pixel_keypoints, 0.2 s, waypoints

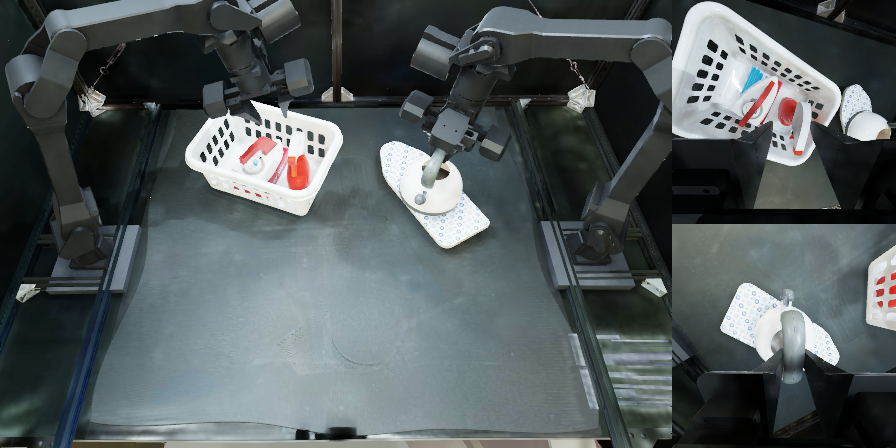R 193 -128 831, -15 59 79, -87 -47 18, 18. L -117 -197 826, 21 42 88, 97 -22 -12, 44. Camera 777, 0 -54 -84

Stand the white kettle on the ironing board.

R629318501620408498588385504 L411268500452334500422346500
